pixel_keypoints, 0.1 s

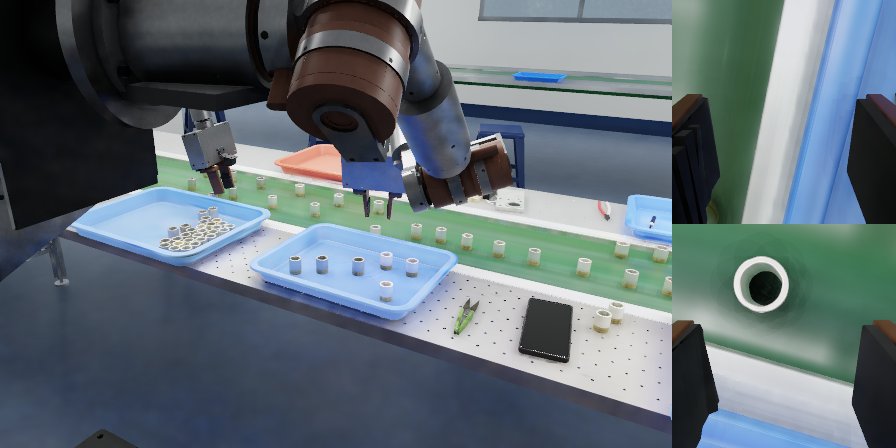R 91 -30 1168, 5 81 59, 97 10 -22, 40. L -276 -93 1341, 23 93 28, -32 34 -88, 40. Camera 478, 0 -93 -37

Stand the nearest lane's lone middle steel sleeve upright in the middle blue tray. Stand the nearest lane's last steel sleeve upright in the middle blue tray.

R540404517526474516556478516 L366368535374442533387431536
